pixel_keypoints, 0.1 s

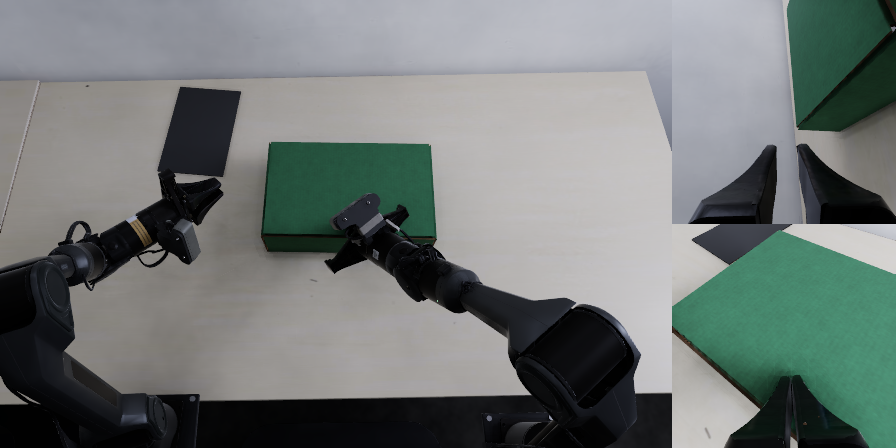R 21 2 880, -45 -30 84, 79 -58 22, 0. L -212 -59 853, 72 -52 46, -2 65 76, 15. Camera 911, -1 -39 -92

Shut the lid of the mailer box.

R545539500505513501513502501 L317503500380462502377436498
